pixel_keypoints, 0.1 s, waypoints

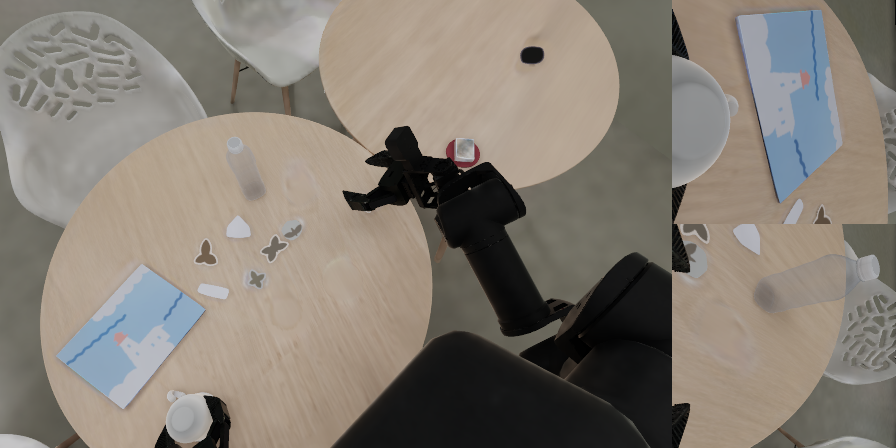R 31 -105 899, -70 -15 70, 54 -74 39, 95. L -305 375 816, -49 -38 79, 80 -56 23, 80. Camera 950, 0 -38 -92

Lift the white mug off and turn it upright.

R550442509493462497519416511 L358842463365747465326788468
